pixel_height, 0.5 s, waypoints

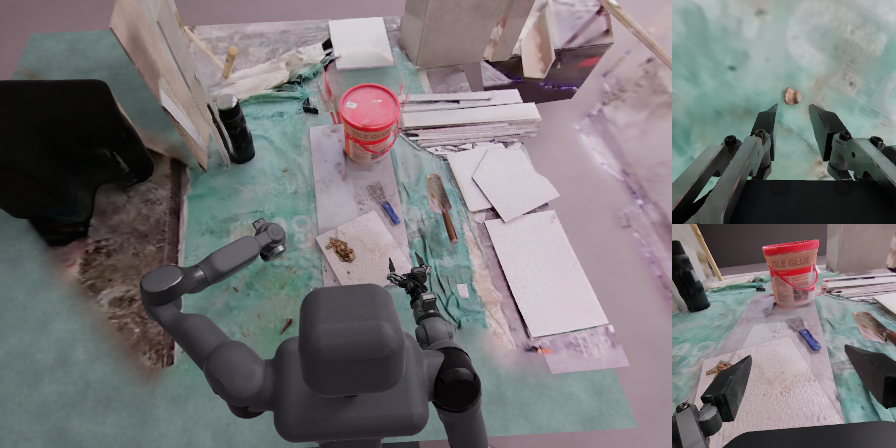R 204 1245 533, -19 28 94, 98 0 20, 88. L -259 1408 603, -14 97 20, 84 0 55, 30. Camera 1442, -1 88 47, 100 2 0

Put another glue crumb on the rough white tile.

L273258010500500500501
